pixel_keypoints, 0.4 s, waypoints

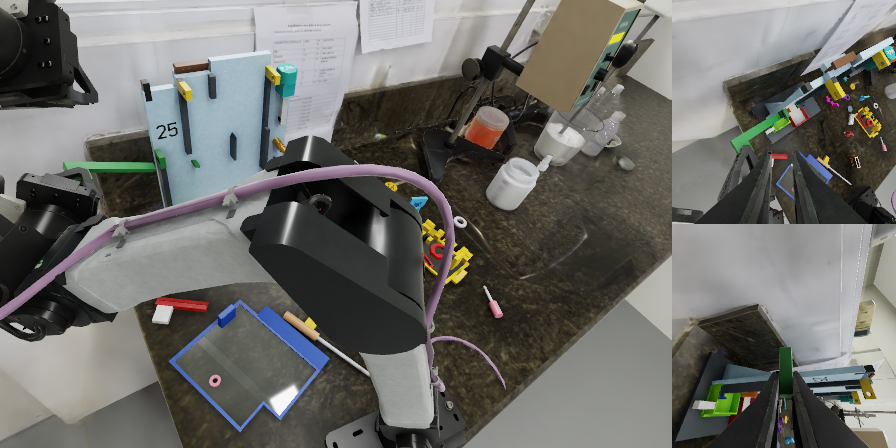R -318 -54 470, -19 -64 75, 46 -73 -51, 10. L -267 -133 392, 4 7 100, 99 -13 -3, 17. Camera 597, 20 -64 -74

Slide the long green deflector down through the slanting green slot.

R212529503248440497250422507 L132205499258304500228310499
